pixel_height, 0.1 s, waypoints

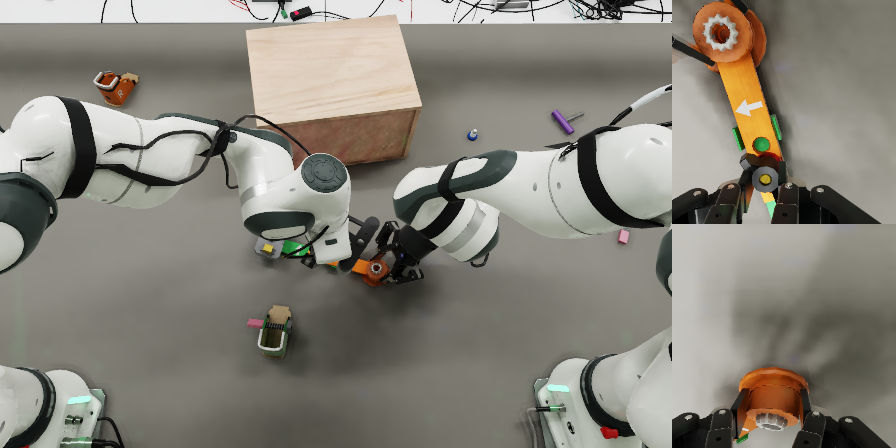R 116 1007 331, -50 84 -21, 38 -1 -93, 47. L -8 987 362, -1 100 0, -52 0 -85, 24. Camera 1028, 2 92 40, 100 -2 0

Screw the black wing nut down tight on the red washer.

R381269022500500500460 L324252042499500500522
